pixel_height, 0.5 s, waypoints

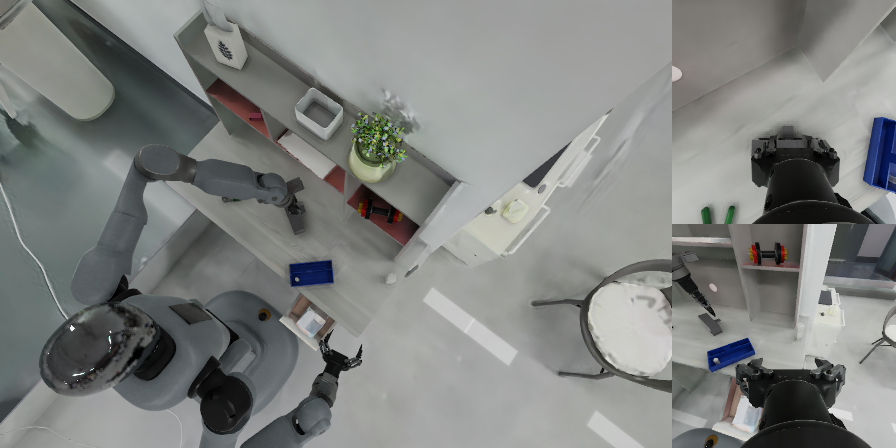R 44 1419 -25, 36 60 72, 90 -2 -43, 102. L -140 1537 458, 22 97 8, 38 -1 -93, 49. Camera 1611, 0 97 25, 100 0 0

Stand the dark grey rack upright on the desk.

L299207063500500500499
